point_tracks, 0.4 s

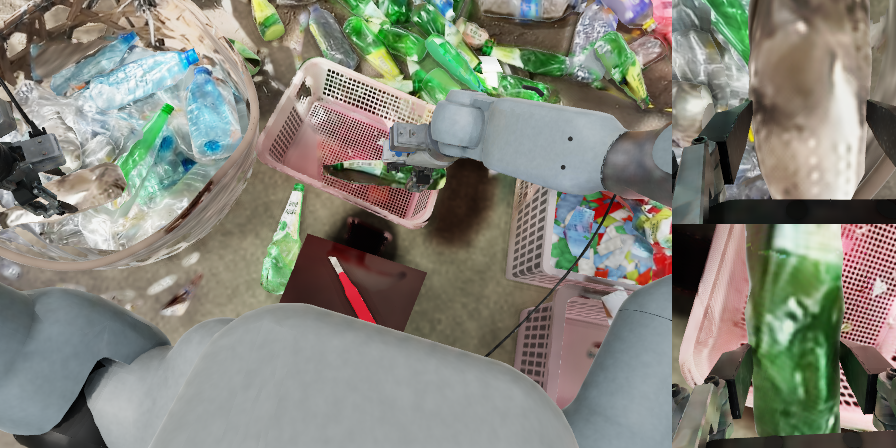R 145 -101 1064, -15 17 97, 4 -98 17, 54. L -432 -52 837, 17 18 97, 46 86 -24, 68. Camera 1209, 0 -21 -98
0: (425.2, 157.8, 0.947)
1: (406.5, 192.5, 1.057)
2: (406.9, 157.4, 1.070)
10: (10.3, 171.1, 0.721)
11: (77.3, 215.3, 0.827)
12: (59.1, 169.4, 0.848)

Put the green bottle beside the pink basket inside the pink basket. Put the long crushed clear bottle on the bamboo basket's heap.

0: (407.0, 158.3, 0.967)
1: (390.2, 181.2, 1.082)
2: (392.5, 165.5, 1.087)
10: (24.5, 133.2, 0.752)
11: (82.7, 168.8, 0.864)
12: (72.1, 145.8, 0.874)
